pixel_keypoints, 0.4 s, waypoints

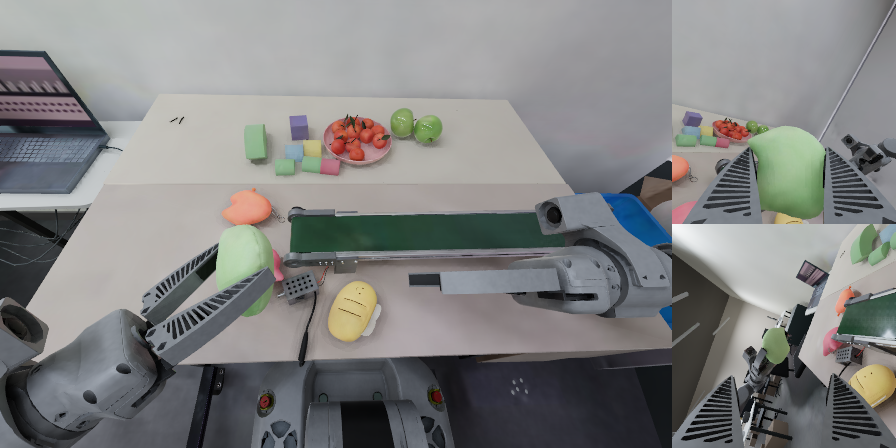R 110 67 298, -100 4 5, 6 19 98, 119. L -109 44 293, 70 -57 43, 65 27 -71, 90. Camera 488, 3 -55 -84

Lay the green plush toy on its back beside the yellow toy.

R718601448654549403585597422 L400659516511568415480517357
